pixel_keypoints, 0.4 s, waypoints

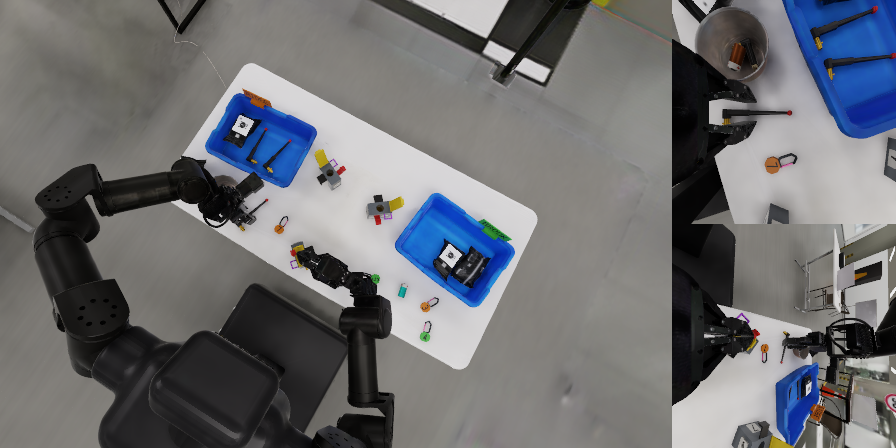R -106 98 1060, -73 -31 61, 49 -86 15, 0. L -300 -33 1162, 8 10 99, 66 74 -13, 36. Camera 1152, 0 -17 -98

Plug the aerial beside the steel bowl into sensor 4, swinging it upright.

R495571505465552505469544505 L401478501415490503411483499
